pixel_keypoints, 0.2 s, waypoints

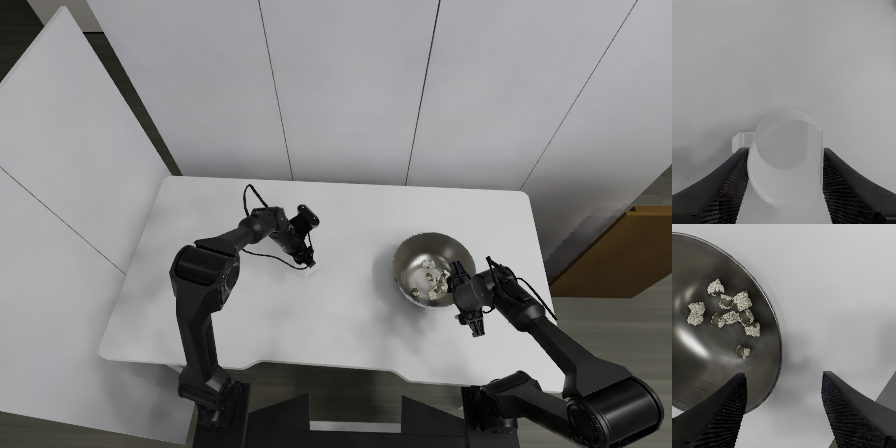R 280 183 929, -3 33 94, 21 92 -32, 52. L -91 79 1098, 26 41 88, 63 61 -47, 50. Camera 1044, -3 -53 -85

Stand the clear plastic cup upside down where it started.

R637605505614592505625642504 L451519504474555505461533501
